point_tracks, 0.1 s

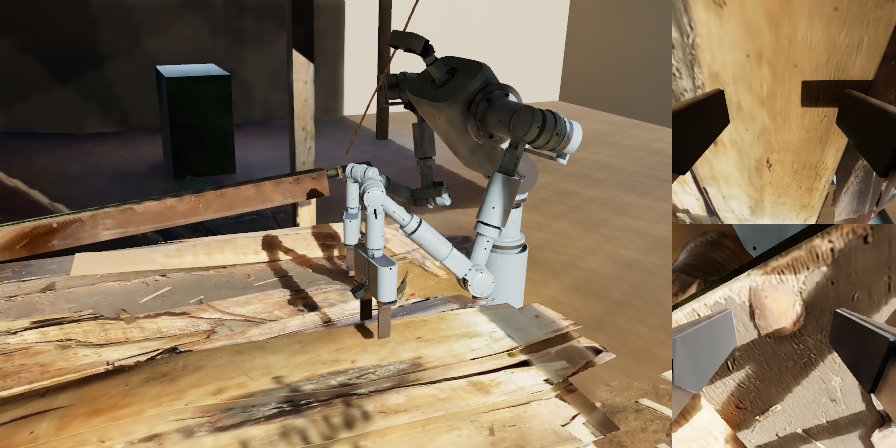R 52 124 2177, 0 94 33, -9 33 -94, 76. L 90 231 1544, 2 94 33, -38 -30 88, 88. Camera 906, 0 -94 -34
0: (352.2, 227.5, 2.137)
1: (352.9, 256.4, 2.222)
2: (350.8, 267.8, 2.132)
10: (374.8, 276.2, 1.504)
11: (365.2, 313.8, 1.591)
12: (385.0, 334.0, 1.496)

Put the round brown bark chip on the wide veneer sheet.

0: (351.7, 229.3, 2.141)
1: (352.9, 258.0, 2.226)
2: (350.5, 269.5, 2.137)
10: (373.9, 275.7, 1.504)
11: (364.3, 313.4, 1.591)
12: (384.0, 333.5, 1.496)
